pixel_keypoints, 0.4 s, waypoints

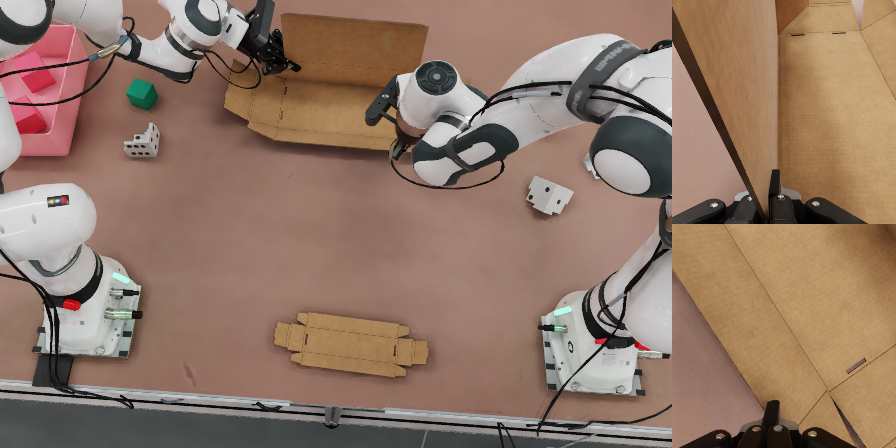R 157 -181 1284, -4 19 98, 59 -79 18, 0. L -102 -394 1381, 75 32 57, -12 92 -36, 4. Camera 1166, 2 -39 -92

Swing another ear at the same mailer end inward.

R593372498580403498584394498 L419233504458273504459265503
